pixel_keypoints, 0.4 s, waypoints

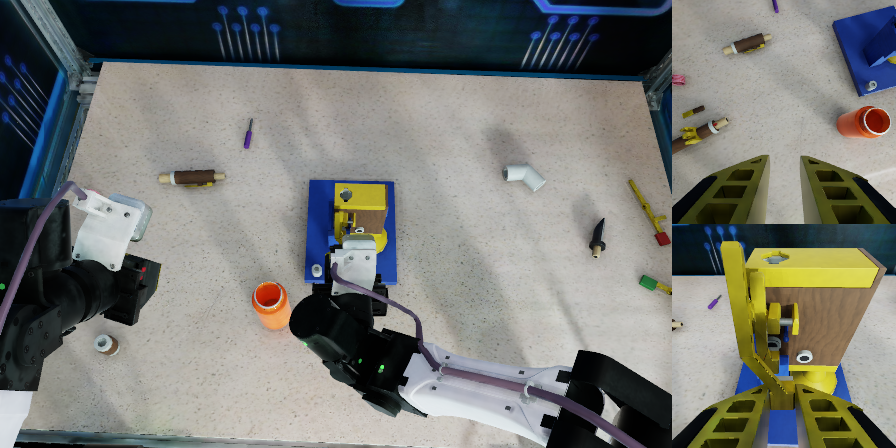R 18 45 761, -2 -70 72, 100 -1 2, 14. L -242 52 635, 16 -15 98, 96 27 -11, 18. Camera 826, 1 -43 -90

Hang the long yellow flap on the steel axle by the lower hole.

R523646494515541492528542491 L239605500318570500287556501
